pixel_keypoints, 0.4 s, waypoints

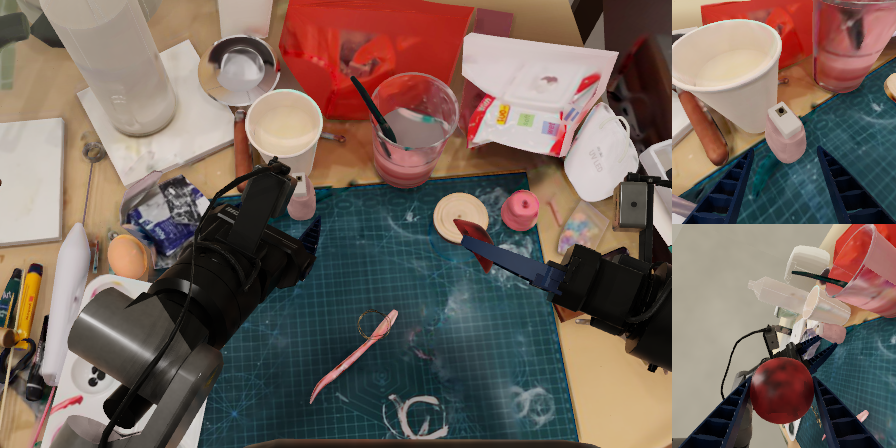R 134 23 672, -90 -37 25, 23 8 97, 58. L -54 -13 833, 38 -48 79, 88 44 -16, 61. Camera 806, 0 -35 -94

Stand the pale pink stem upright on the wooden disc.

R763610500639535530640538473 L417545526493489523437448522
